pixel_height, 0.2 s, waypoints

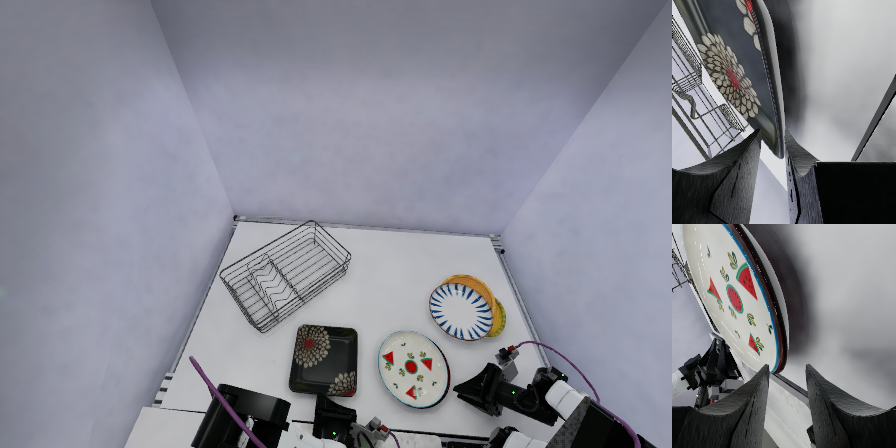R 350 844 174, -64 60 49, 49 80 -34, 29. L -26 850 153, 4 64 77, -11 77 -63, 18. Camera 896, 1 73 68, 100 -1 0

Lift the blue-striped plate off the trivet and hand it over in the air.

R474389067503505496501 L326394100518510495501
